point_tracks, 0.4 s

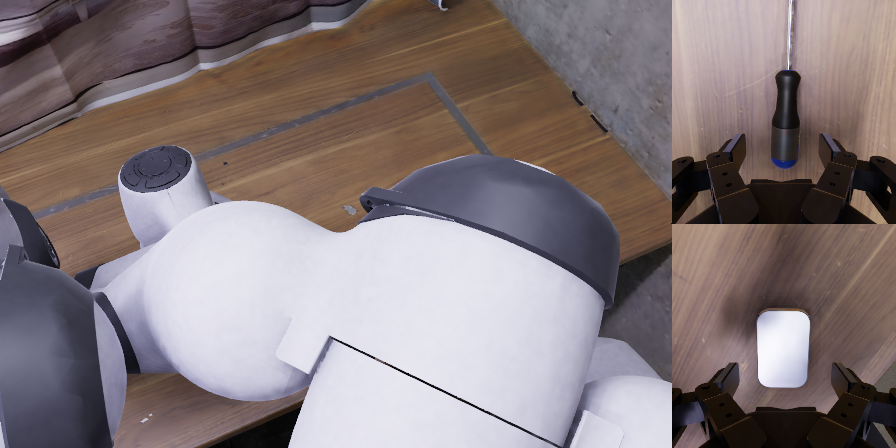R -175 130 896, -1 56 83, 84 45 -30, 81. L -390 127 901, 0 54 84, -45 -75 49, 65. Camera 897, 0 -55 -84
0: (193.5, 275.2, 0.797)
1: (180.3, 301.0, 0.911)
2: (238.3, 337.1, 0.881)
10: (18.1, 274.3, 0.801)
11: (46.3, 291.4, 0.922)
12: (60.8, 341.8, 0.881)

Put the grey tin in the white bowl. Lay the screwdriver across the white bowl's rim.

0: (193.6, 278.3, 0.804)
1: (181.6, 302.1, 0.920)
2: (239.0, 338.0, 0.889)
10: (18.1, 274.2, 0.801)
11: (46.3, 291.2, 0.922)
12: (60.7, 341.7, 0.881)
